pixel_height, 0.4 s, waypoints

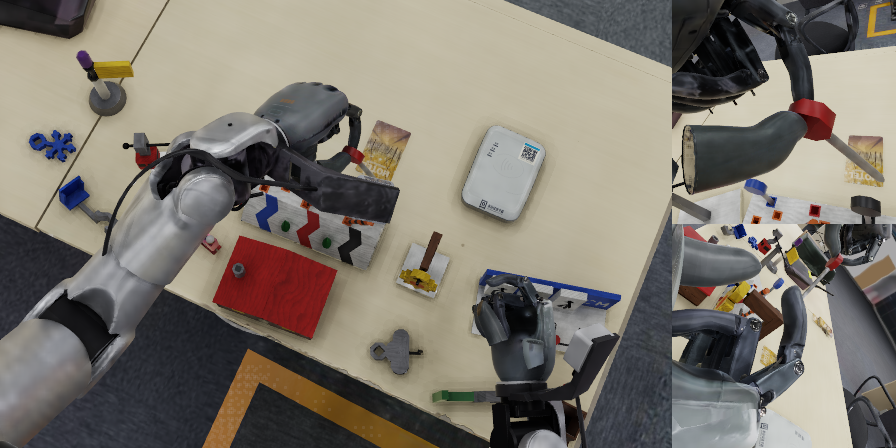R 173 1017 208, -85 -44 28, 38 -16 91, 18, tips -42 151 33, -11 168 84, -19 121 31, -40 123 35, -59 115 34. L 17 998 378, 30 95 -9, -47 7 -88, 8, tips 45 -121 79, 40 -140 115, 16 -111 61, -1 -116 67, -23 -112 66. Camera 1228, 0 96 28, 100 0 0

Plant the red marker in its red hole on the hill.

R488297211500500500503t500500500i500500500 L341133214513502530492t500500500i500500500
